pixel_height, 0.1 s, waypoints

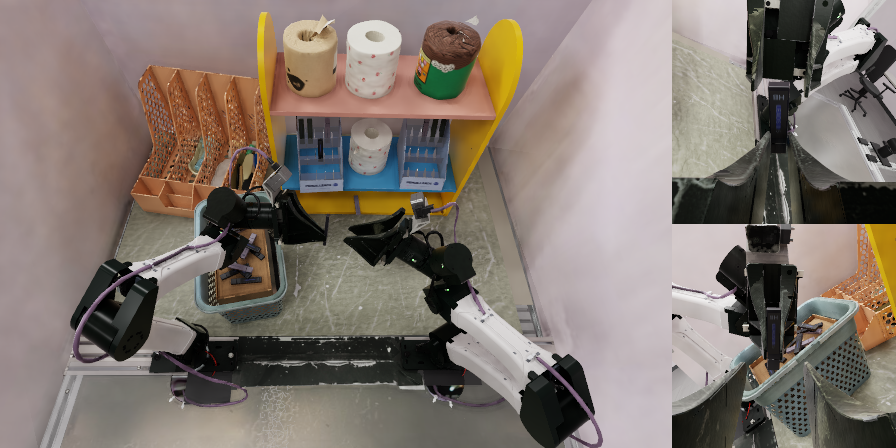R 58 654 366, -86 -30 41, 22 50 83, 46. L -11 667 373, 99 -13 -9, -15 -54 -83, 13. Camera 951, 3 86 51, 100 -3 0

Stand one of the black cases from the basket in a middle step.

R354233296502500501500 L322234284501502500487
